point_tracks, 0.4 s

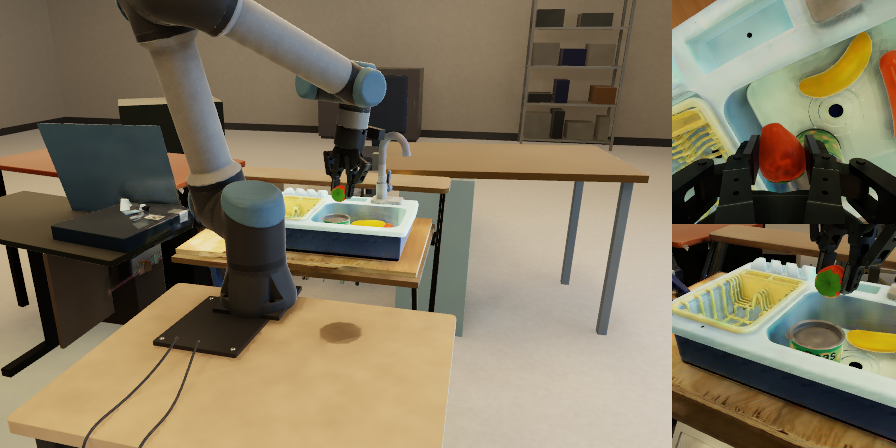R 15 -85 1330, -15 94 30, 76 30 -57, 33. Camera 456, 0 -95 -32
0: (349.7, 141.2, 1.294)
1: (334.0, 186.5, 1.345)
2: (350.6, 192.2, 1.315)

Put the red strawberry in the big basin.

0: (350.0, 149.5, 1.301)
1: (339.5, 196.0, 1.344)
2: (345.7, 198.3, 1.332)
